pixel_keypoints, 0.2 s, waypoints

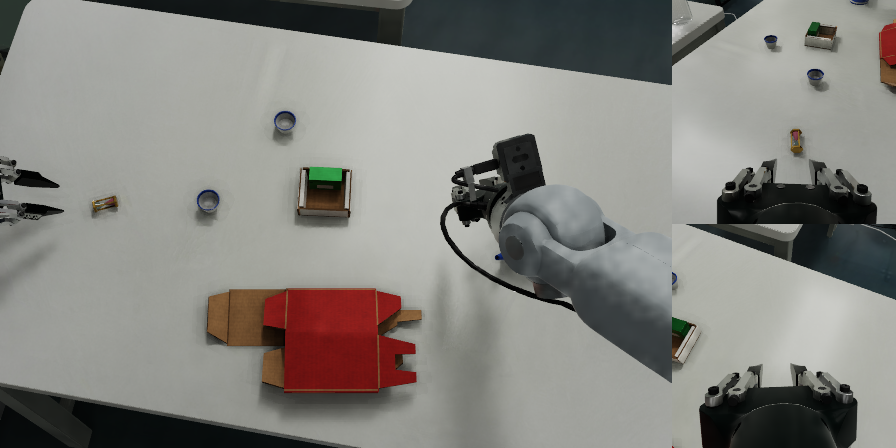R 169 -47 1216, -15 -19 97, 96 -25 10, 31. L -371 -34 1264, 68 10 73, 26 90 -36, 36. Camera 1204, 0 -38 -92

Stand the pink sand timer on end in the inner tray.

R663469500612453500654436500 L154452513241494512235444511
